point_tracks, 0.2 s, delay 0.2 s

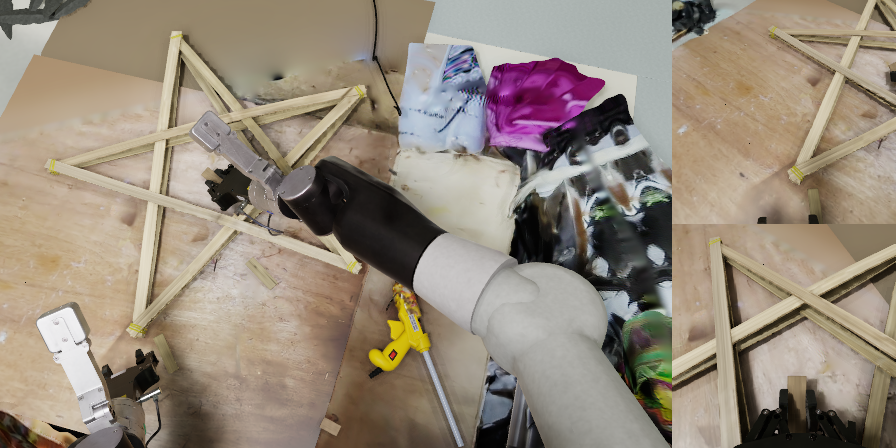R -191 -71 1047, -64 -17 75, 56 -77 30, 17. L -287 194 877, -27 -24 93, 90 -41 15, 40. Camera 987, 0 -36 -93
0: (258.6, 189.9, 0.957)
1: (210.8, 188.5, 1.042)
2: (224.9, 171.6, 1.053)
10: (120.3, 412.2, 0.765)
11: (144.9, 357.4, 0.881)
12: (103.0, 377.2, 0.872)

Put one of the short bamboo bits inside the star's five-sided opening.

0: (257.7, 186.1, 0.940)
1: (206.6, 188.9, 1.023)
2: (226.3, 164.9, 1.038)
10: (120.5, 412.2, 0.765)
11: (145.0, 357.5, 0.881)
12: (103.1, 377.3, 0.872)
